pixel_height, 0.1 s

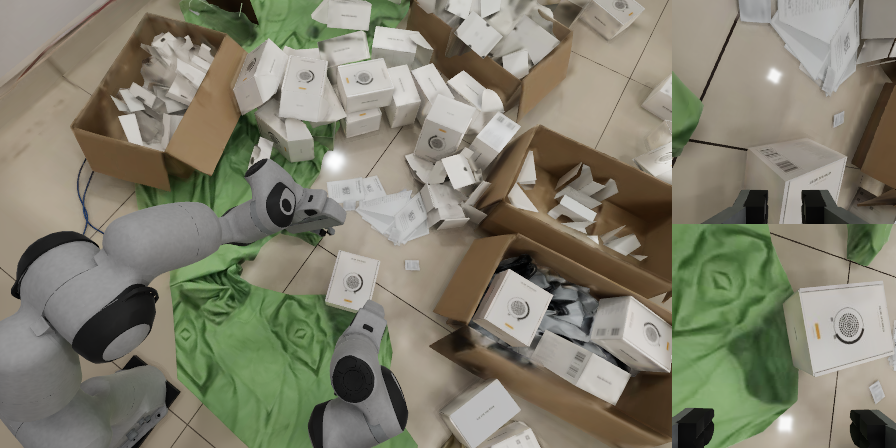R 60 899 29, 10 96 26, 43 -28 86, 78. L -19 963 317, 58 75 -32, 77 -63 -7, 19. Camera 1092, 1 94 33, 100 -1 0

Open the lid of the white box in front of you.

R354332190501492498500 L326232129500500500501
